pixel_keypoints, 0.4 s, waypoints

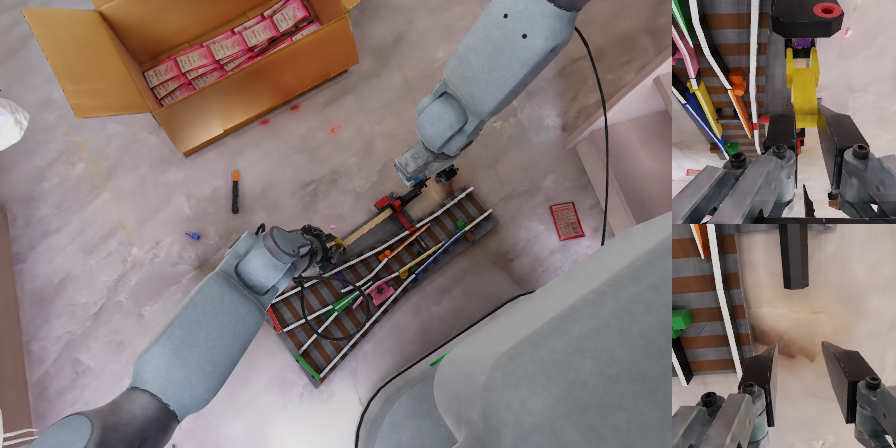R 209 -106 1044, 13 17 98, -58 -79 21, 31. L 2 37 985, 40 -8 91, -60 -78 19, 14. Camera 1089, 0 -25 -97

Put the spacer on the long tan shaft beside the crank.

R601401500605442499588411501 L475540509498523507503535510
